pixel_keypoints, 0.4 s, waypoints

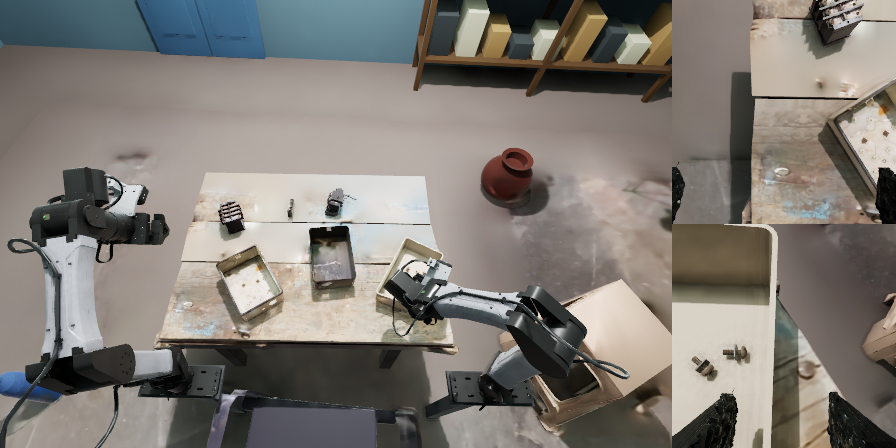R 276 174 1005, 40 -15 90, 87 38 -32, 46. L -443 17 814, 2 9 100, 100 1 -3, 94. Camera 990, 0 -54 -84

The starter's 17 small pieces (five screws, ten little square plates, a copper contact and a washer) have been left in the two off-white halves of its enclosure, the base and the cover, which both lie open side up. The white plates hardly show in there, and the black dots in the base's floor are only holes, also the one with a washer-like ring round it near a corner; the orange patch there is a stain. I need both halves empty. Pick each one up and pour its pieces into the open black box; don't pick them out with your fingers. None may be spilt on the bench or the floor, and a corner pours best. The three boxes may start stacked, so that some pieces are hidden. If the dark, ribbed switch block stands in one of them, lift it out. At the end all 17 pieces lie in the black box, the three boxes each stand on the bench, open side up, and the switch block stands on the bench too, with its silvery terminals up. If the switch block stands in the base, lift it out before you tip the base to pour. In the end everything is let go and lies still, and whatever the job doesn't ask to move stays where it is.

R588608503584580502603594507
